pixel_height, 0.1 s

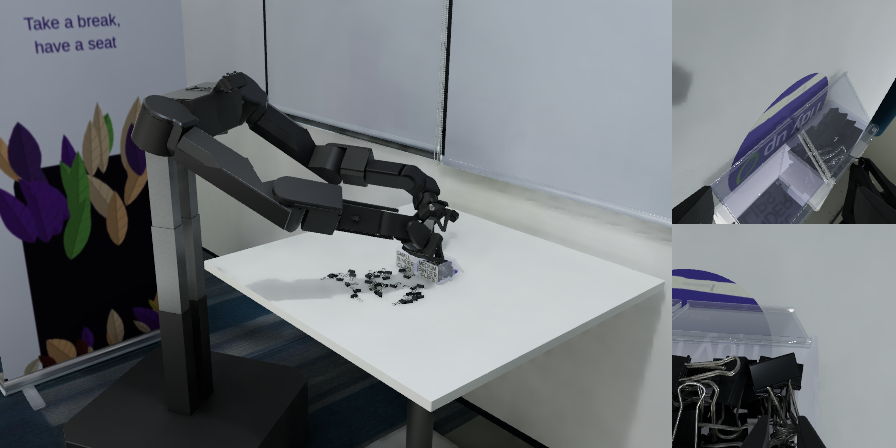R 273 733 1747, 61 68 41, 64 -12 -76, 11. L 293 744 1950, 13 56 -82, 50 -75 -44, 60. Camera 802, 0 34 94, 100 0 0

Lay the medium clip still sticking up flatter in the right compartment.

R439255077501500500492 L436234058500500500501
